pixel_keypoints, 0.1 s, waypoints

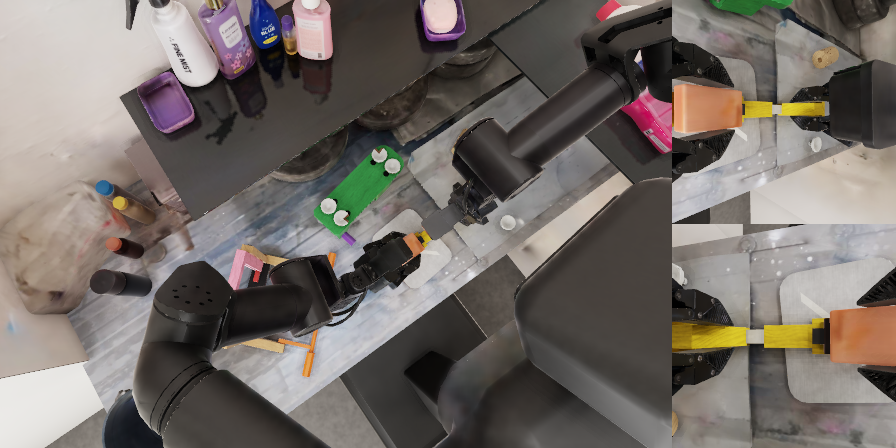R 300 -28 937, 11 14 98, -56 -81 18, 24. L 168 56 902, 63 -28 73, 57 80 -18, 50. Camera 950, 0 -22 -98

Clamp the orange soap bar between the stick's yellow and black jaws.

R629472497620492500615482495 L544563500574543504568528496
